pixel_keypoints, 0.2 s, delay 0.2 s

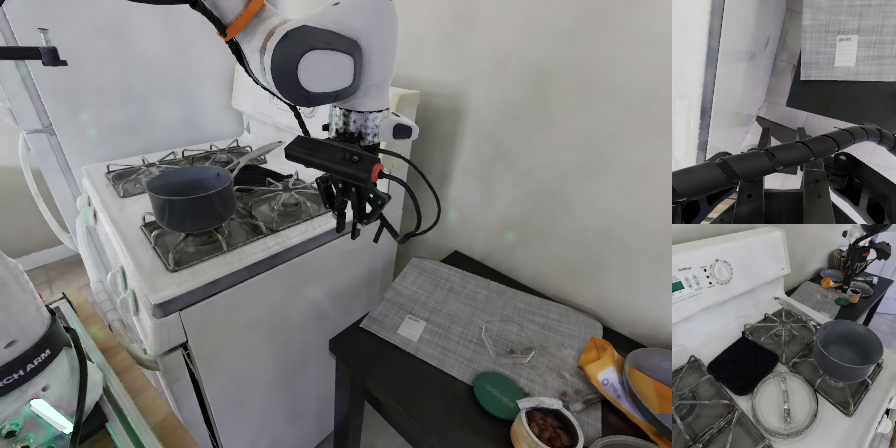R 22 9 591, -5 84 54, 83 34 -44, 28. Camera 404, 2 -86 -52

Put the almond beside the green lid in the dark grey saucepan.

R601478463573557470601578455
